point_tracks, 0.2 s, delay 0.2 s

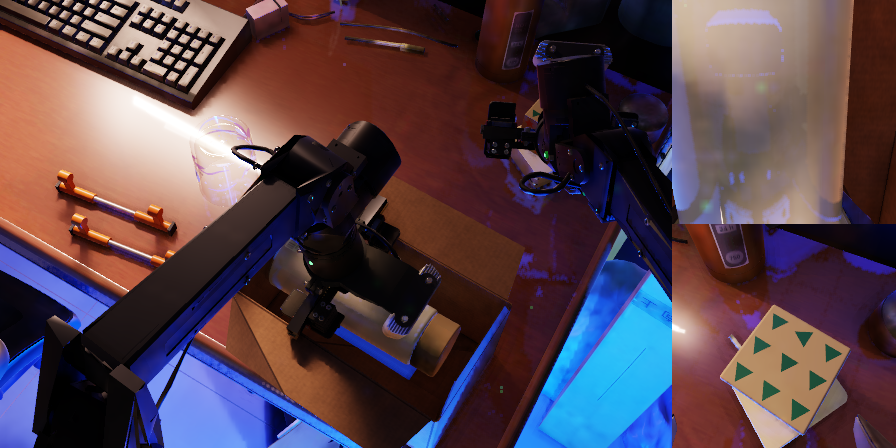R 250 -110 961, 11 -24 96, 99 10 -9, 87. L 16 77 891, 18 50 85, -54 77 -33, 65. Camera 874, -2 -52 -86
0: (568.2, 144.6, 0.845)
1: (505.5, 124.9, 0.966)
2: (599.1, 133.2, 0.956)
10: (329.1, 242.3, 0.790)
11: (328.9, 328.0, 0.877)
12: (371.5, 264.6, 0.905)

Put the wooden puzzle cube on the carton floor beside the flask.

0: (531.5, 139.7, 0.853)
1: (502.2, 113.2, 0.976)
2: (590.5, 146.9, 0.949)
10: (327.4, 244.3, 0.777)
11: (324.9, 335.9, 0.863)
12: (376.2, 260.1, 0.895)
